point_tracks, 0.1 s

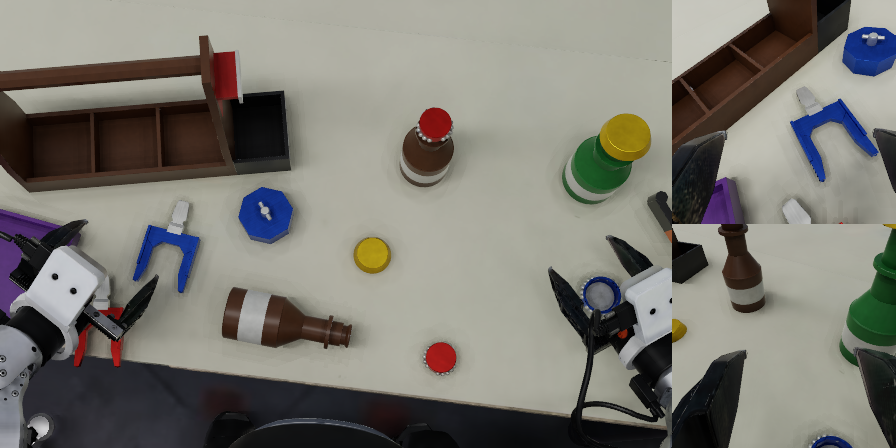R 236 35 895, -46 -72 52, 88 -45 16, 61. L -213 31 911, 44 -59 68, 79 61 1, 82. Camera 967, 0 -25 -97
0: (667.3, 362.4, 0.833)
1: (549.5, 281.0, 0.888)
2: (621.3, 241.9, 0.901)
10: (32.0, 339.8, 0.830)
11: (156.6, 288.4, 0.912)
12: (72.0, 223.8, 0.911)

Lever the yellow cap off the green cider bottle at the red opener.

0: (652.4, 350.2, 0.862)
1: (576.0, 237.8, 0.904)
2: (644.8, 222.9, 0.908)
